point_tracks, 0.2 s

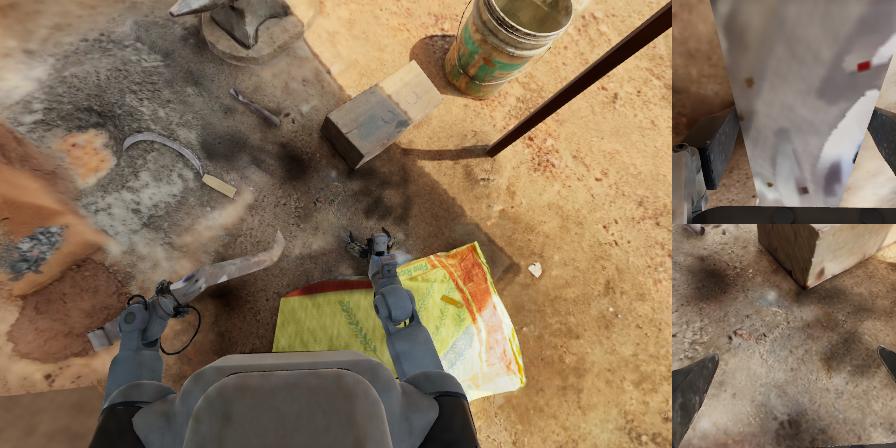R 94 15 1124, -18 -63 75, 98 -11 14, 101. L -481 215 1101, -15 -1 99, -57 -81 -10, 76. Camera 1320, 10 -25 -96
0: (375.9, 255.7, 1.034)
1: (347.0, 231.1, 1.116)
2: (384.6, 226.7, 1.133)
10: (167.2, 303.2, 0.982)
11: (169.8, 281.7, 1.096)
12: (188.9, 306.4, 1.106)

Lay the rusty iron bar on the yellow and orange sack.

10: (176.8, 298.7, 0.988)
11: (183.6, 283.1, 1.104)
12: (193.6, 297.7, 1.109)
